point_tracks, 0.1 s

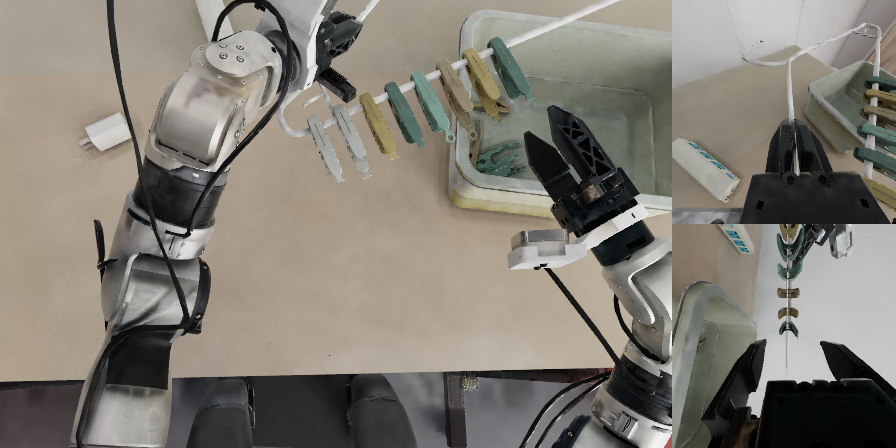R 192 -85 523, -48 -85 22, -8 -20 -98, 64. L 15 -194 553, 58 -50 64, 76 62 -20, 6. Camera 701, 4 -24 -97
0: (621.2, 243.2, 0.497)
1: (533.0, 146.6, 0.564)
2: (558.2, 113.3, 0.482)
10: (270.8, 64.0, 0.476)
11: (361.2, 31.9, 0.551)
12: (341.1, 17.4, 0.556)

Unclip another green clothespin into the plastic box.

0: (604.9, 219.9, 0.504)
1: (519.6, 127.6, 0.572)
2: (542.1, 91.1, 0.489)
10: (270.7, 64.0, 0.476)
11: (359.0, 30.3, 0.551)
12: (343.3, 19.0, 0.555)
